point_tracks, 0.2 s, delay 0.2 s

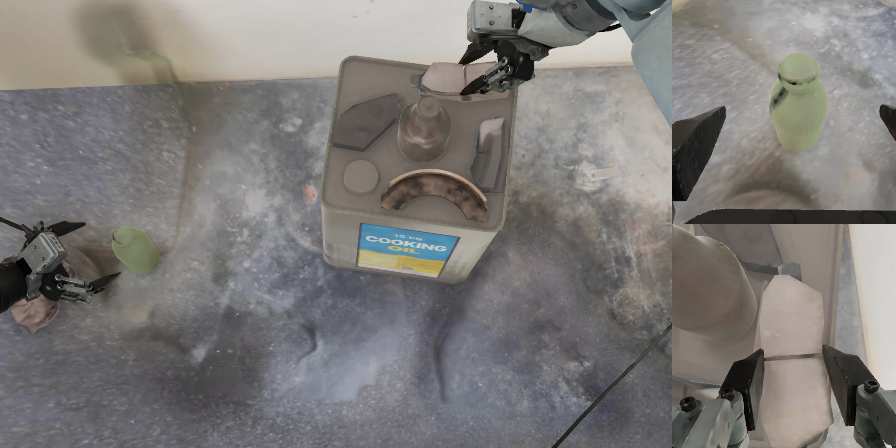R 165 -188 1137, -47 24 85, -1 -96 27, 40. L -349 37 1328, 61 -28 74, 61 76 -21, 94. Camera 1437, 0 -26 -96
0: (526.6, 36.9, 1.035)
1: (466.8, 98.3, 1.129)
2: (464.5, 55.2, 1.145)
10: (32.0, 274.9, 1.239)
11: (122.9, 278.7, 1.316)
12: (80.3, 219.8, 1.340)

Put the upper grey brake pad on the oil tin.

0: (524.8, 42.4, 1.049)
1: (464.7, 87.3, 1.148)
2: (464.4, 72.8, 1.154)
10: (43.4, 273.9, 1.257)
11: (132.7, 278.2, 1.334)
12: (90.2, 219.3, 1.358)
